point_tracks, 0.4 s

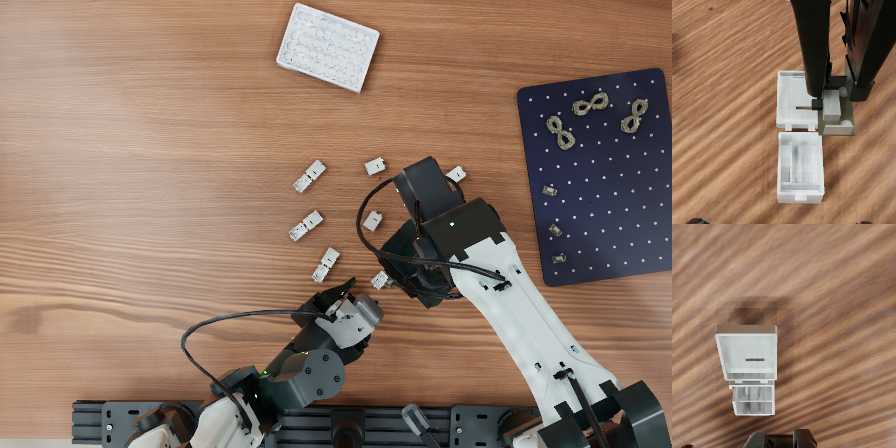R 87 76 847, -28 31 91, 70 72 -3, 10. L 35 104 866, 59 -56 57, 69 72 0, 34. Camera 894, -1 0 -100
0: (434.1, 255.0, 0.738)
1: (390.0, 269.9, 0.847)
2: (404.7, 285.0, 0.846)
10: (308.8, 352.9, 0.797)
11: (372.9, 309.2, 0.866)
12: (347.3, 282.4, 0.866)

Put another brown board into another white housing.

0: (433.3, 255.5, 0.736)
1: (390.1, 270.5, 0.845)
2: (403.0, 283.5, 0.845)
10: (309.4, 352.5, 0.796)
11: (373.5, 308.3, 0.865)
12: (347.8, 281.7, 0.865)
